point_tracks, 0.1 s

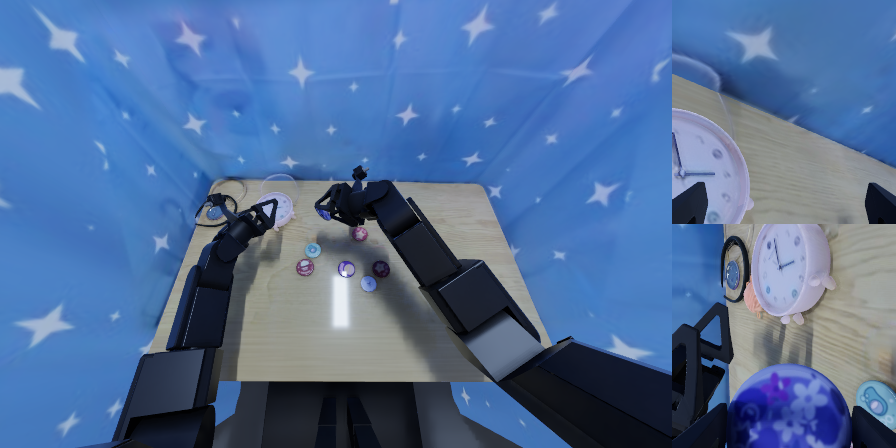R -26 -37 555, -78 9 62, 60 40 69, 57. L -191 -48 582, 39 -67 64, 75 -18 -64, 76. Base. Camera 612, 1 -50 -87
0: (366.2, 202.6, 0.480)
1: (316.3, 202.8, 0.528)
2: (335.0, 216.1, 0.581)
10: (235.6, 237.4, 0.505)
11: (275.9, 202.1, 0.551)
12: (256.9, 210.1, 0.612)
base: (0.000, 0.000, 0.000)

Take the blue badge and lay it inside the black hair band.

0: (376.0, 203.0, 0.476)
1: (328.5, 204.2, 0.532)
2: (336.0, 212.3, 0.557)
10: (243.2, 241.5, 0.508)
11: (284.0, 205.5, 0.537)
12: (266.5, 210.3, 0.606)
